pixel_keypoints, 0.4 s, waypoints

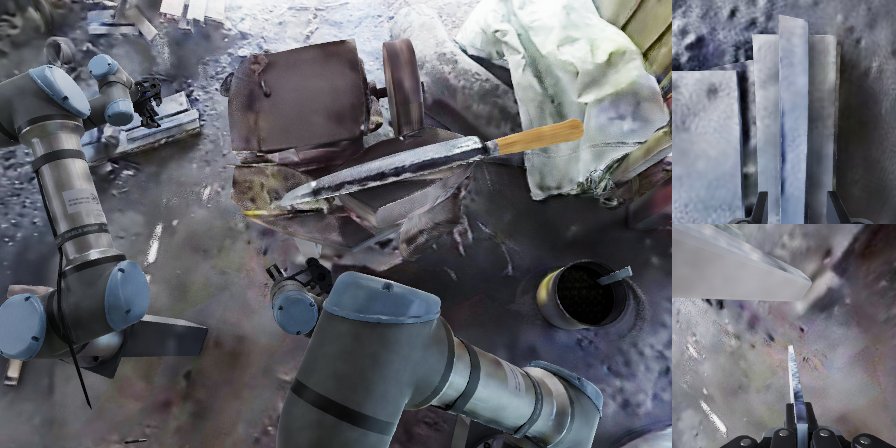R -125 145 1136, -18 -4 98, 52 84 13, 8. L -614 -355 1611, 12 27 96, 24 93 -29, 42. Camera 1431, -14 -26 -96

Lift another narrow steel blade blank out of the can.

R419599535408577525414583528 L303318500323355501320335499
